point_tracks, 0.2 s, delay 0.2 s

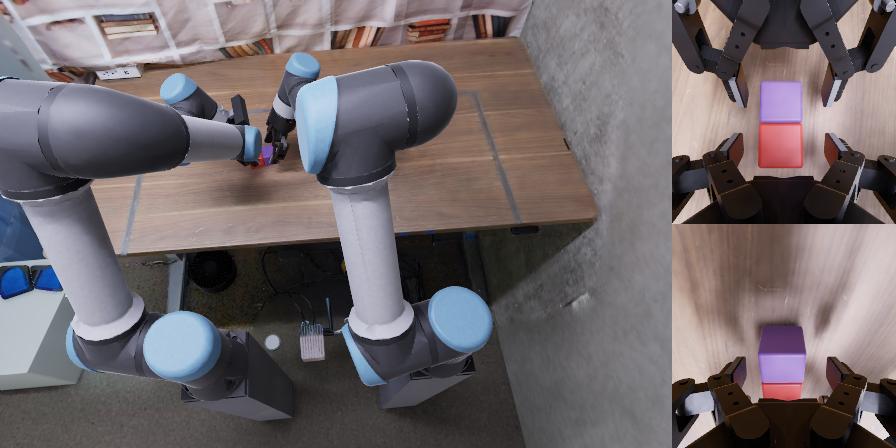R -185 -211 1143, -39 54 75, 26 84 -47, 72. L -233 -203 1133, 42 34 84, 25 85 -47, 72. Camera 946, -2 -48 -88
0: (283.3, 119.2, 1.053)
1: (268.2, 138.1, 1.164)
2: (274.0, 162.4, 1.121)
10: (225.5, 129.3, 1.032)
11: (256.0, 164.8, 1.111)
12: (250.9, 140.0, 1.155)

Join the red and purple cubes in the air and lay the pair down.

0: (287.6, 111.2, 1.034)
1: (271.8, 130.9, 1.146)
2: (277.9, 155.5, 1.103)
10: (217.7, 125.2, 1.015)
11: (249.2, 161.4, 1.094)
12: (244.2, 136.3, 1.137)
